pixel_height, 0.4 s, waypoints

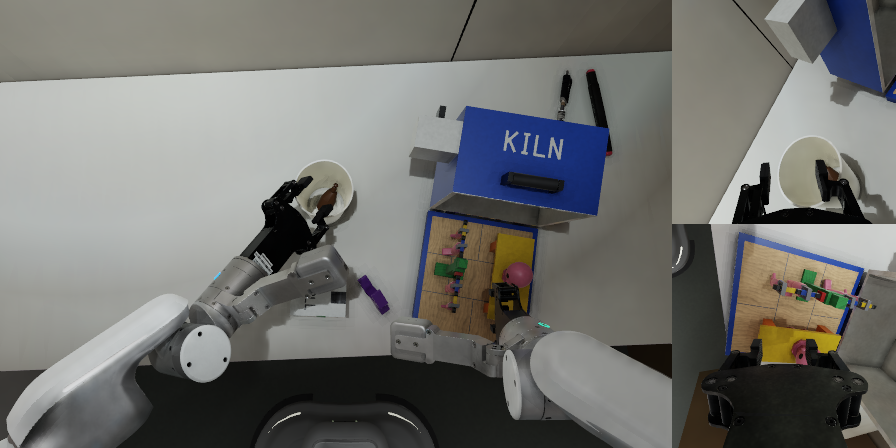R 209 716 21, 8 96 27, -6 -26 96, 41. L -40 696 170, 50 42 76, 53 54 -65, 43. Camera 866, -1 98 19, 100 1 0

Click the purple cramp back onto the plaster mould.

R467345145512534550492 L309213192539517542501
